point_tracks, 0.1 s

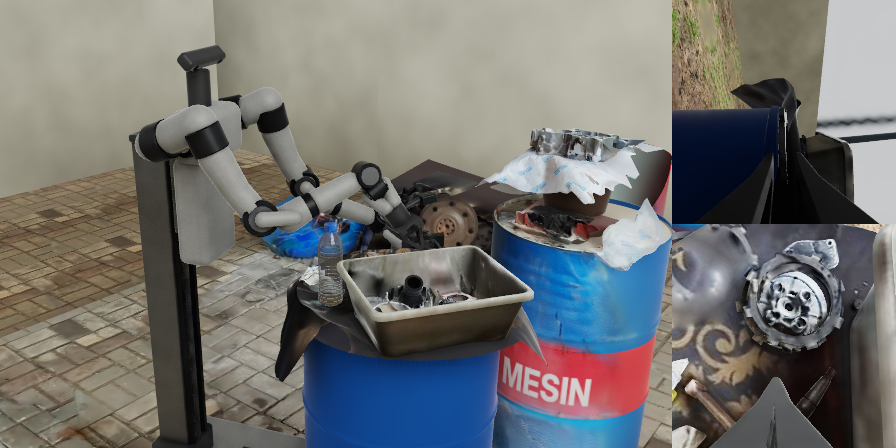R 218 56 1927, 58 72 37, 31 23 -92, 0. L 307 93 2138, 71 24 -66, -1 -94 -34, 13. Camera 823, 0 -94 -34
0: (394.7, 211.7, 1.882)
1: (418.6, 244.6, 1.936)
2: (421.8, 246.6, 1.917)
10: (410.6, 245.5, 2.218)
11: (443.3, 250.8, 2.132)
12: (442.8, 261.6, 2.144)

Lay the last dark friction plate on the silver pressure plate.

0: (394.7, 211.8, 1.882)
1: (418.6, 244.7, 1.936)
2: (421.8, 246.7, 1.917)
10: (410.6, 245.5, 2.218)
11: (443.2, 253.0, 2.135)
12: (442.9, 259.5, 2.142)
